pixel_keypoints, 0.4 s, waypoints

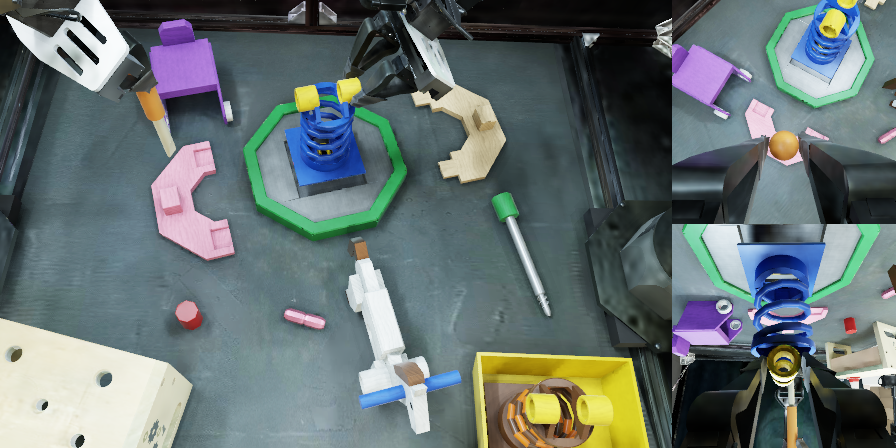R 20 -160 670, -71 48 52, 27 86 -43, 28. L -188 -143 535, 33 9 94, 69 66 -30, 19. Camera 699, 5 -44 -90

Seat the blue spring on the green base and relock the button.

R599196493515286484520306502 L198193500309283505297265494
